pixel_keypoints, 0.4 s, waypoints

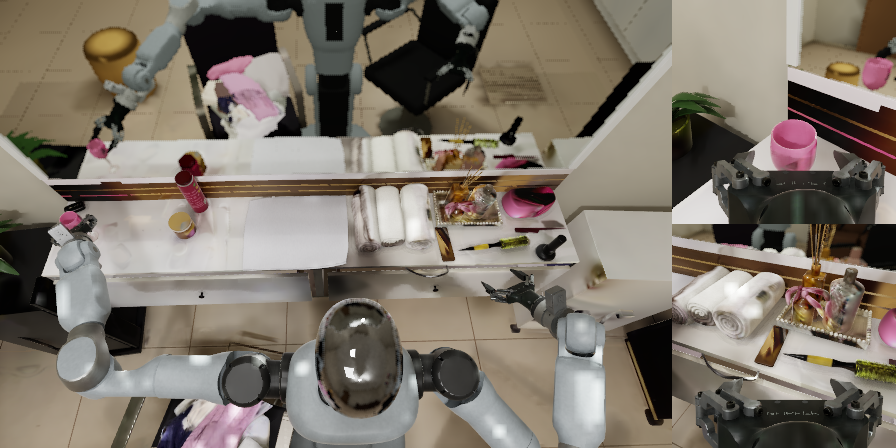R 491 158 1160, -31 -36 88, 92 -34 19, 102. L -881 -3 1263, -58 -34 74, 75 -58 32, 95. Camera 1234, 0 -48 -88

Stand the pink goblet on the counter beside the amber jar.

L241516512254484510224510512
